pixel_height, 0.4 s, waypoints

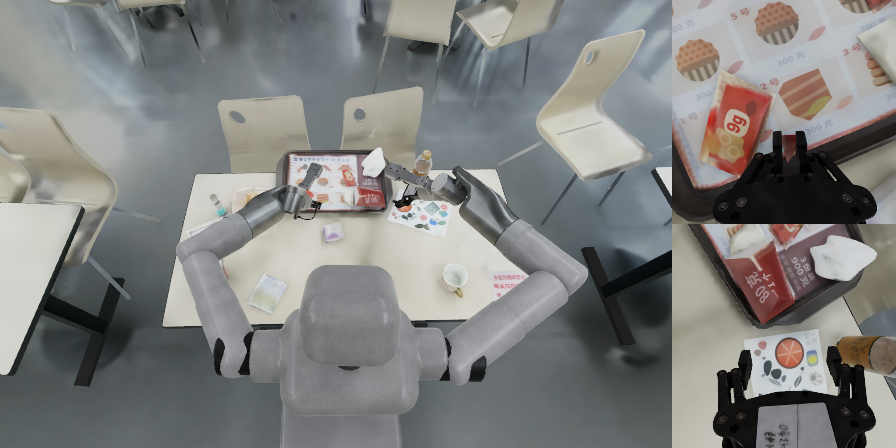R 223 1020 654, -33 81 49, 45 -32 83, 69. L -77 1166 699, 18 86 48, 93 0 -36, 12. Camera 1198, 1 89 46, 100 -1 0

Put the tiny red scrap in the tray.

R402192178500500500501 L314203026502500499497
